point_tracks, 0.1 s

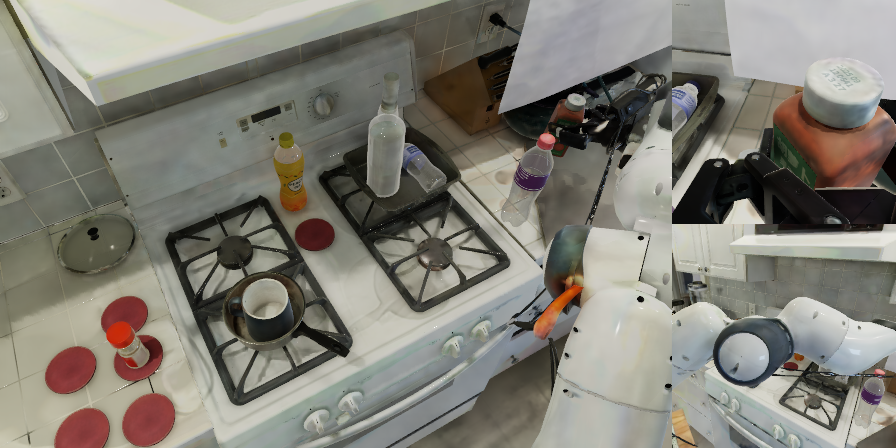R 501 -233 1138, -56 -36 74, 79 -51 35, 72. Camera 959, 0 -61 -79
0: (613.9, 131.5, 1.049)
1: (548.4, 128.2, 1.122)
2: (574.5, 110.1, 1.153)

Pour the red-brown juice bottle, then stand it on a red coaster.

0: (625.0, 113.3, 0.998)
1: (559.2, 110.1, 1.070)
2: (571.8, 96.3, 1.088)
